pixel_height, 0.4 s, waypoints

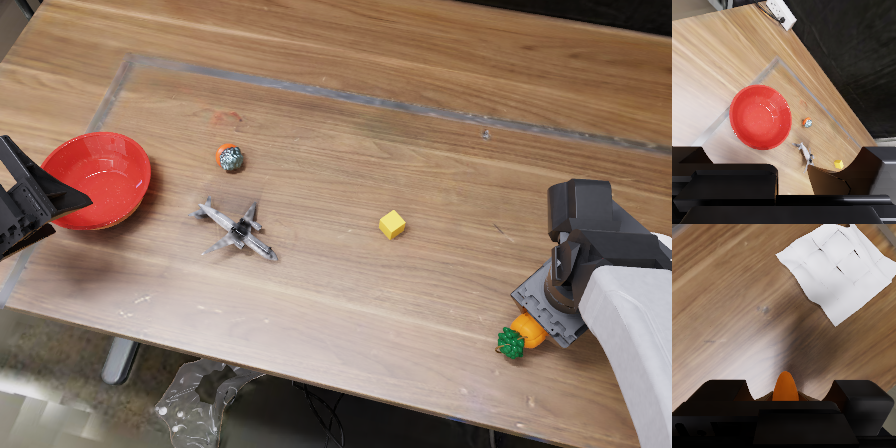R 259 710 224, 27 94 20, 61 -1 -79, 33. L -328 612 325, 29 65 70, 79 -58 21, 74. Camera 751, 0 89 46, 100 0 0

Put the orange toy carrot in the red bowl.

R526302102512486511468 L104231148504512488500
